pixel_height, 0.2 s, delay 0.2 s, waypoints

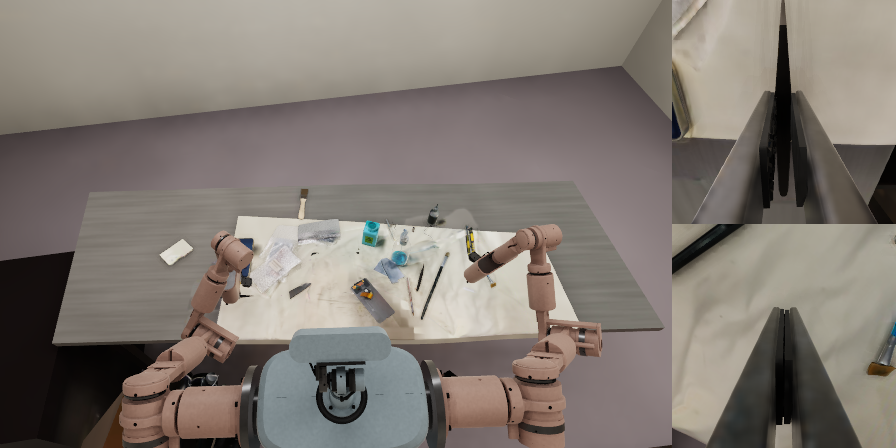R 427 1248 647, -18 97 17, 84 6 53, 0. L -353 1251 591, -9 100 -1, 4 -1 -100, 7. Camera 1315, -2 82 57, 100 2 0

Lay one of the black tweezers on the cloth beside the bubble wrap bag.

R473275065500500500540 L240295064500501500493
